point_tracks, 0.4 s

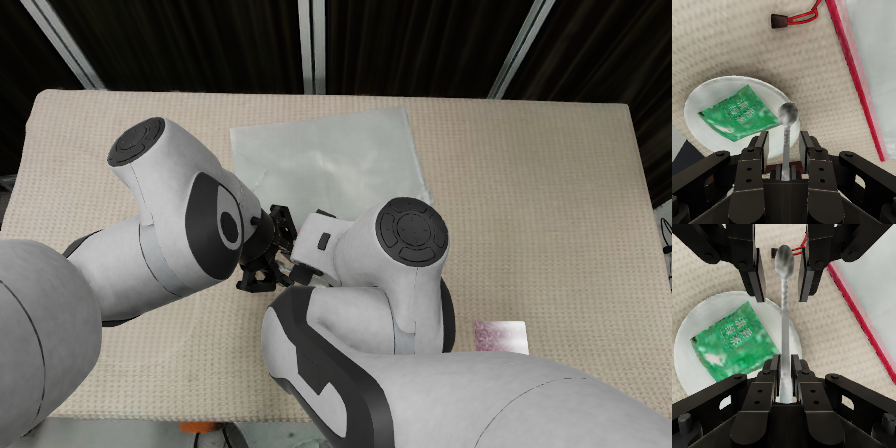R 0 92 764, -21 26 94, 35 -88 32, 10. L -72 66 762, 38 46 80, 34 -88 34, 28. Camera 860, 2 -35 -94
0: (355.6, 271.2, 0.651)
1: (332.5, 294.4, 0.759)
2: (339.5, 276.1, 0.769)
10: (246.2, 232.9, 0.666)
11: (294.0, 253.6, 0.771)
12: (282.1, 282.8, 0.754)

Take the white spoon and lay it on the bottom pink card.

0: (361.4, 273.3, 0.650)
1: (338.6, 294.1, 0.759)
2: (343.4, 281.6, 0.766)
10: (225.2, 219.4, 0.635)
11: (276.9, 243.3, 0.740)
12: (263.5, 272.9, 0.725)
